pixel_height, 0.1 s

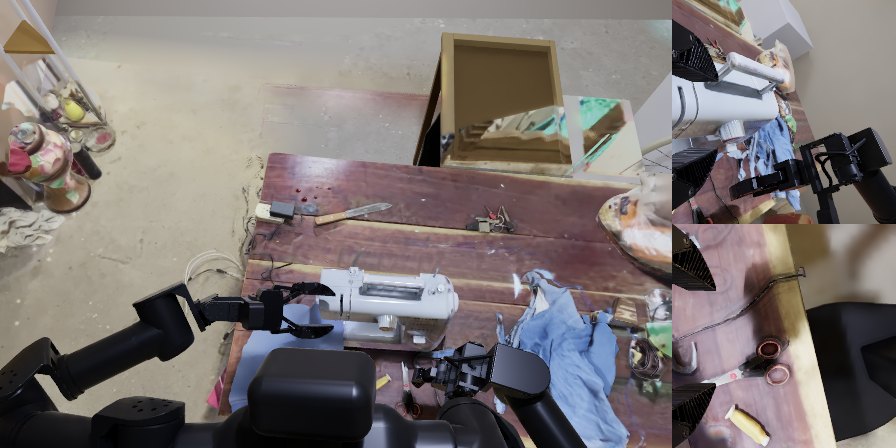R 244 1214 179, -9 100 -1, -94 -8 32, 80. L -9 1006 308, 95 31 7, -6 39 -92, 60. Camera 1315, 0 89 45, 100 0 0

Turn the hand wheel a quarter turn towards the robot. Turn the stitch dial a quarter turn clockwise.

R442385110500506501501 L330315306505501498499
